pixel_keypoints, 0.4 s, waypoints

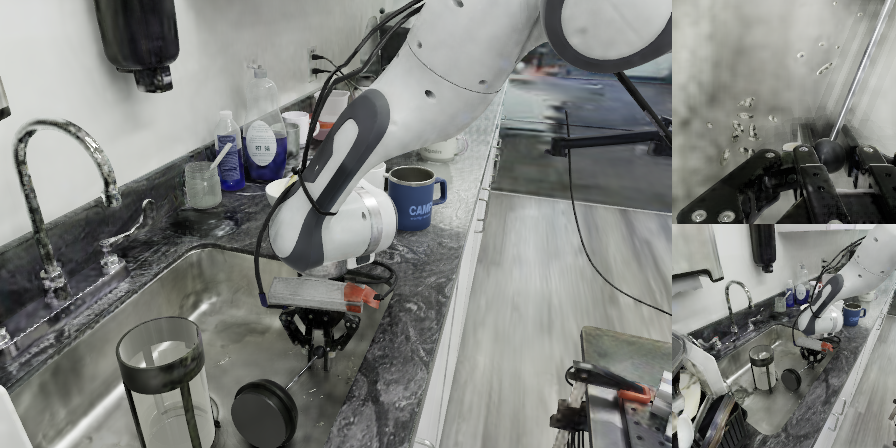R -29 232 824, -3 96 28, -99 -8 15, 24. Camera 601, 0 -89 -45

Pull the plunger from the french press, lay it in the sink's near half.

R486608500492706502477703498
